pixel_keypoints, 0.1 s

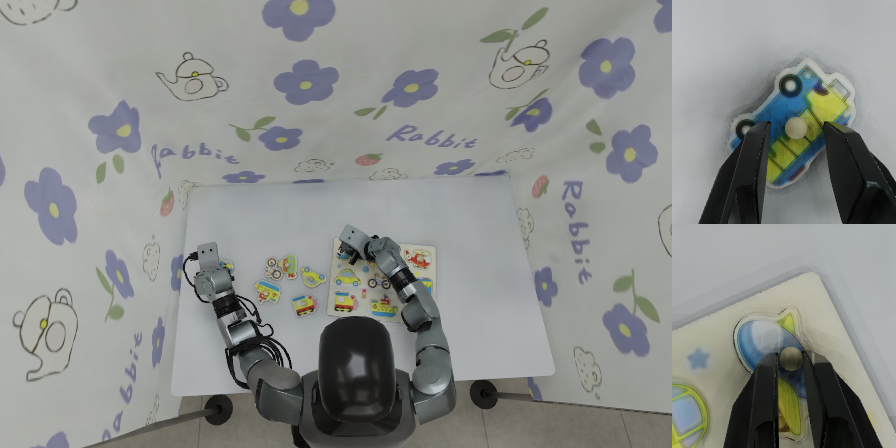R 41 75 1105, -51 5 86, 50 -79 35, 12. L -325 137 1075, -12 -2 99, 97 -23 11, 30. Camera 1071, 1 -38 -92

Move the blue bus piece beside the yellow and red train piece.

R538538500512542502516534498 L377583500389571499382573502
